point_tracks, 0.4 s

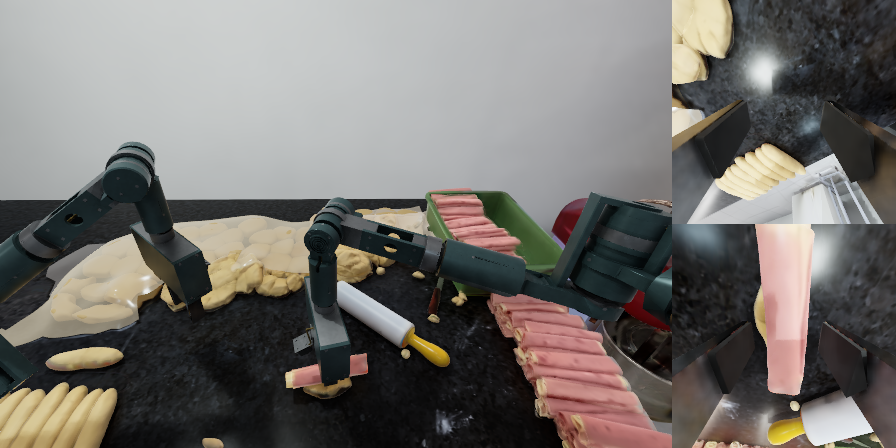R -16 257 587, 1 83 56, -23 -54 81, 53. L -272 149 587, -1 83 55, 76 36 -54, 56. Base. Camera 601, 0 -83 -55
0: (325.2, 320.7, 0.521)
1: (331.3, 382.7, 0.558)
2: (323.2, 347.2, 0.617)
10: (169.6, 254.2, 0.521)
11: (199.0, 315.9, 0.567)
12: (177.7, 295.2, 0.608)
base: (0.000, 0.000, 0.000)

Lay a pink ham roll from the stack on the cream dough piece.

0: (324.7, 313.5, 0.510)
1: (330.9, 377.2, 0.547)
2: (322.6, 341.6, 0.606)
10: (169.6, 254.2, 0.521)
11: (199.1, 315.8, 0.567)
12: (177.8, 295.2, 0.608)
